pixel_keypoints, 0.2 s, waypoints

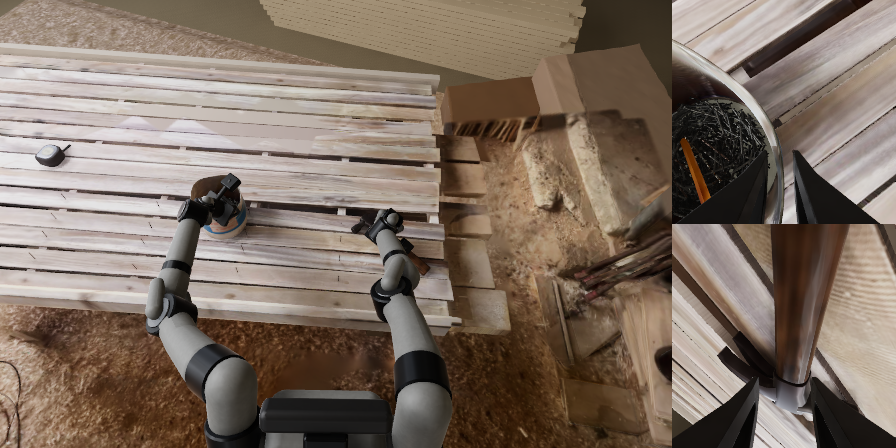R 148 16 1342, 6 2 100, -64 77 2, 33. L -314 -41 1269, 36 5 93, 78 54 -33, 16. Camera 1303, 2 -54 -84

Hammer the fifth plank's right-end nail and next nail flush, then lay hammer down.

R546509502550498502538521502 L374476500404487499394475501
